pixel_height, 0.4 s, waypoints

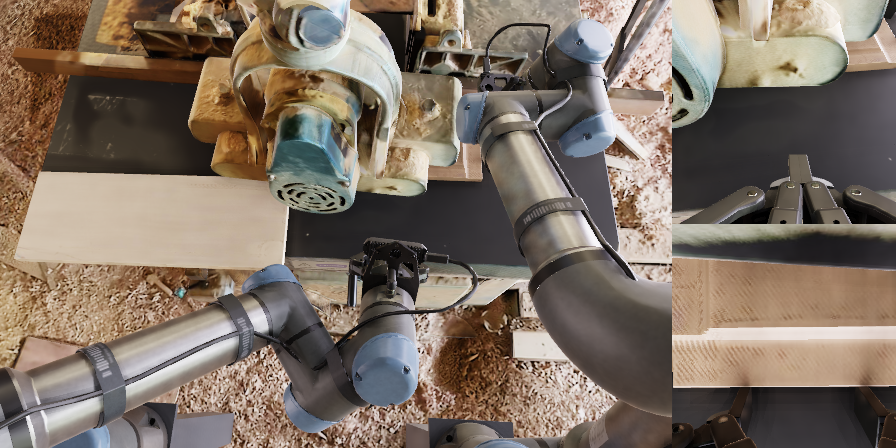R 286 870 502, -24 97 1, 5 0 100, 71. L 70 779 248, 9 68 72, 99 1 -13, 0. Camera 878, -3 94 35, 100 3 0

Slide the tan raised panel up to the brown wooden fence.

R487142012502500538499 L374253108499502500500
